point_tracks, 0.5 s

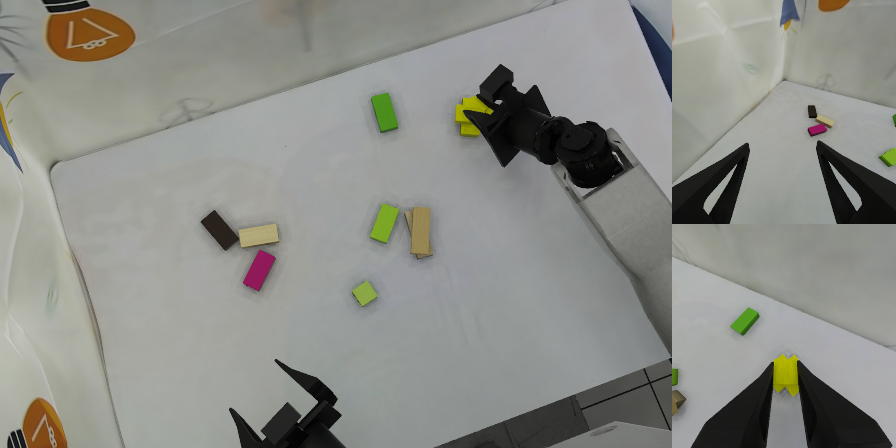R 206 -170 1231, -55 -40 73, 68 -72 12, 27. L -96 210 1059, -67 -57 48, 70 -71 13, 80. Camera 1251, 0 -18 -98
0: (536.7, 134.4, 1.144)
1: (466.2, 119.4, 1.228)
2: (487.6, 96.5, 1.234)
10: (322.5, 458.1, 1.002)
11: (287.5, 362.2, 1.065)
12: (231.5, 420.1, 1.053)

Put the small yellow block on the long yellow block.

0: (536.8, 136.9, 1.151)
1: (472.5, 115.4, 1.237)
2: (481.4, 105.7, 1.240)
10: (319.7, 460.1, 1.002)
11: (285.1, 363.9, 1.066)
12: (228.8, 422.2, 1.053)
